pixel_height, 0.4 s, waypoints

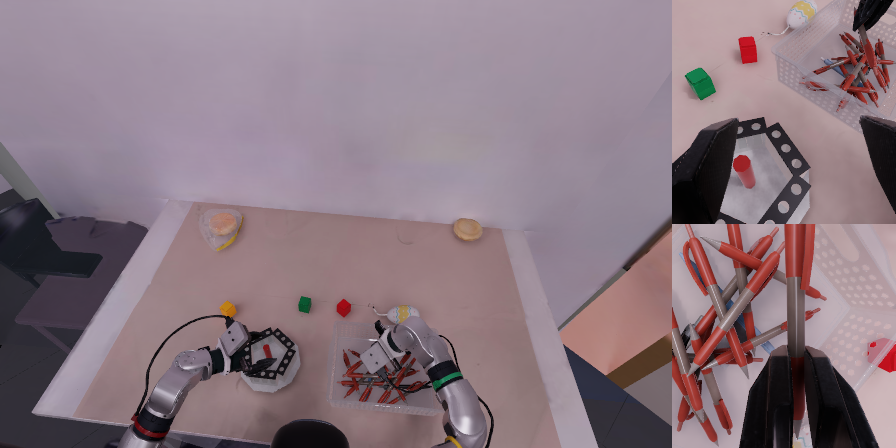R 103 876 379, -41 91 12, -57 -36 74, 8. L -155 797 356, 77 45 45, 54 -9 -84, 70. Camera 991, 1 73 69, 100 -1 0

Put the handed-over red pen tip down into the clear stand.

R369348128489530523492 L283346180486506478466
